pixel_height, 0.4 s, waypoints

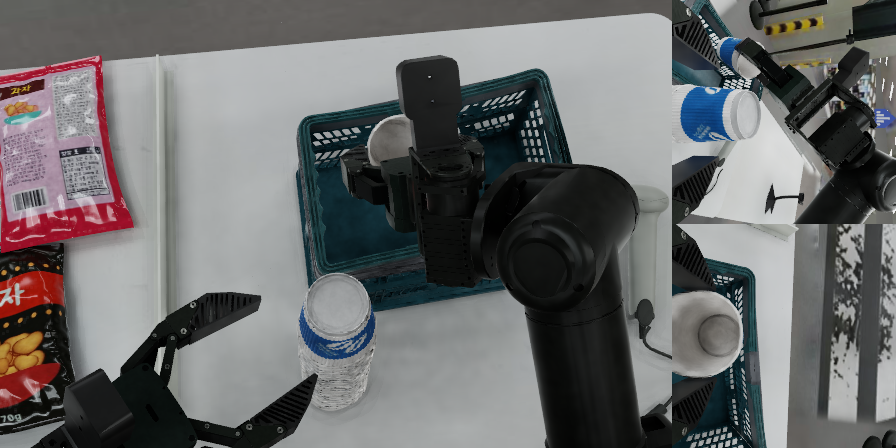R 69 934 429, -11 76 64, 99 0 16, 79. L -40 846 205, 78 26 57, 59 0 -81, 80. Camera 1170, 0 94 35, 100 0 0

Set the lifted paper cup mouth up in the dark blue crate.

R396203137470499495497 L290338325500500500501
